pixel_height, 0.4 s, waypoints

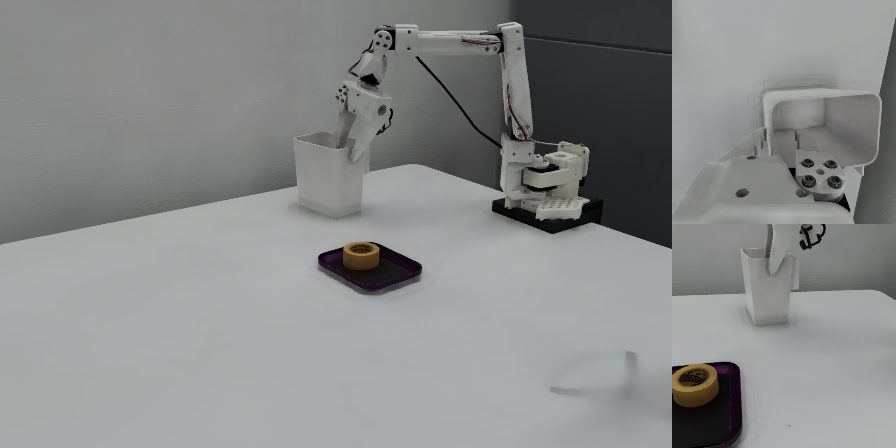R 15 245 934, -27 96 3, -64 -20 74, 23. Camera 340, 0 35 94, 100 0 0

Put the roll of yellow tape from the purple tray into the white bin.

R349124130500500501501
